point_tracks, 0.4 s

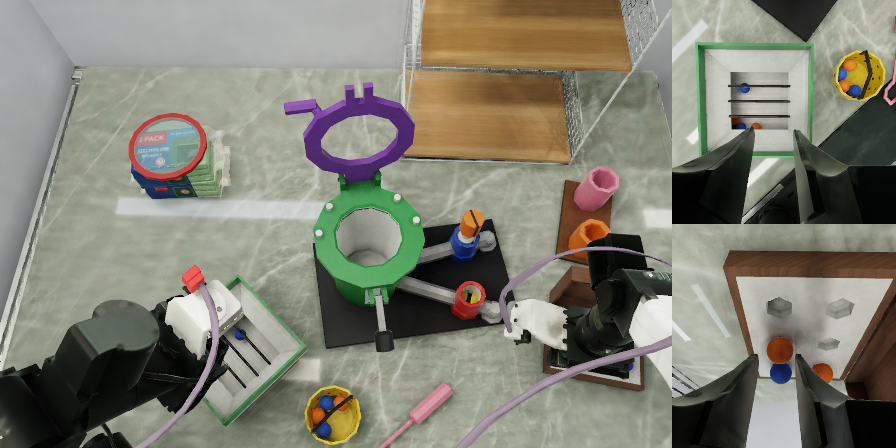R 378 192 812, 4 44 90, 19 -88 43, 30. L -148 156 668, 53 -15 84, 70 64 -33, 31. Camera 869, -3 -43 -90
0: (634.3, 334.7, 0.705)
1: (598.0, 374.1, 0.802)
2: (597.8, 339.8, 0.823)
10: (126.4, 396.2, 0.567)
11: (224.9, 370.9, 0.659)
12: (198.3, 340.4, 0.676)

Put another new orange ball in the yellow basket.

0: (630.6, 337.5, 0.712)
1: (594.9, 375.6, 0.809)
2: (594.9, 341.5, 0.830)
10: (126.4, 396.2, 0.568)
11: (224.8, 370.8, 0.660)
12: (198.4, 340.6, 0.676)
